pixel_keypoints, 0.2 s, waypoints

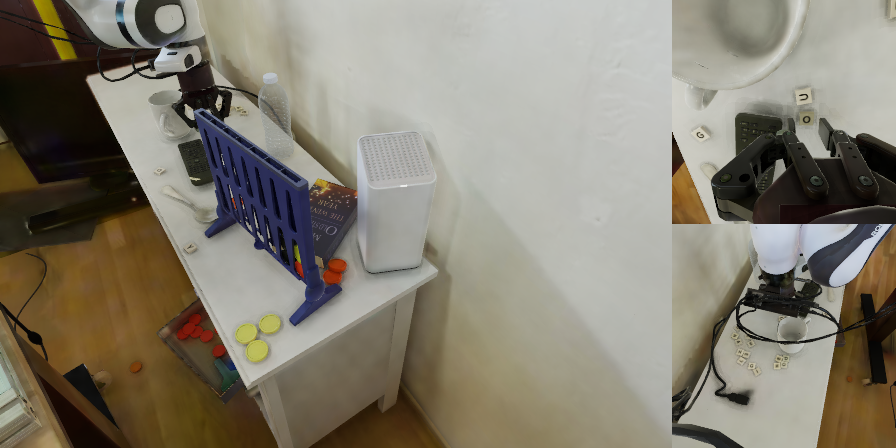R -296 -215 994, 9 79 60, 83 -39 40, 34. Camera 556, -3 -72 -69

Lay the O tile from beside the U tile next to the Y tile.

R365298508367376509391364510
